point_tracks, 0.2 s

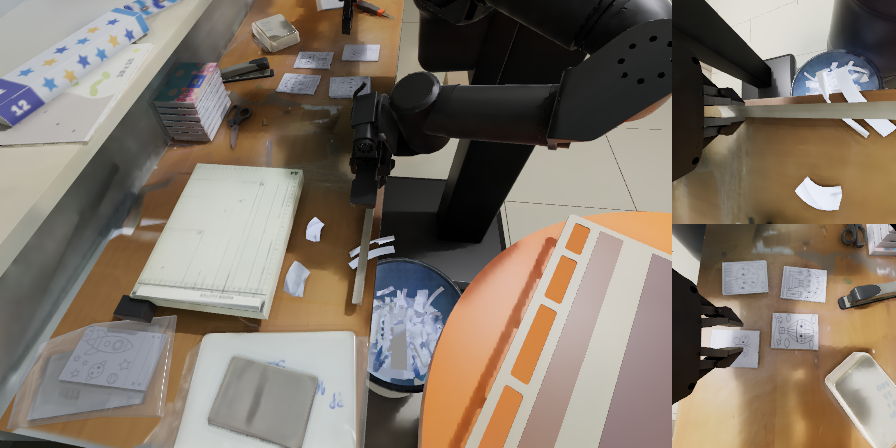R 35 -616 1040, -5 63 78, 14 -76 63, 34. L 86 -99 762, 15 34 93, -98 -8 18, 17. Camera 620, -7 -55 -83
0: (350.2, -19.3, 0.947)
1: (346.1, 30.2, 1.023)
2: (348.2, 23.4, 1.057)
10: (371.1, 152.4, 0.650)
11: (365.6, 180.2, 0.765)
12: (381.8, 181.1, 0.758)

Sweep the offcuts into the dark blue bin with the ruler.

0: (350.2, -19.2, 0.947)
1: (346.1, 30.2, 1.023)
2: (348.2, 23.4, 1.057)
10: (362.0, 149.7, 0.648)
11: (358.7, 178.2, 0.762)
12: (372.3, 179.0, 0.756)
